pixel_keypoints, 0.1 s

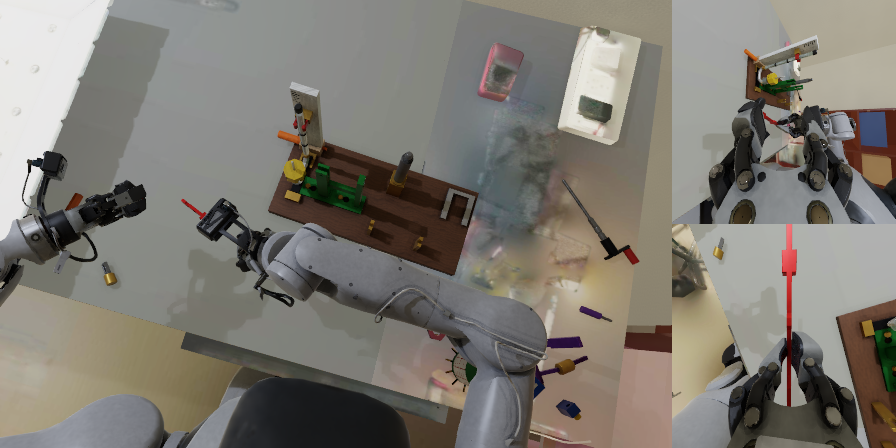R -180 44 885, -56 -5 83, 57 -75 34, 6. L -346 -53 790, 79 -46 39, 42 -6 -91, 46. Camera 1031, 0 -21 -98

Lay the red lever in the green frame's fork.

R435542484405533488414523486 L253494523321446525321456519
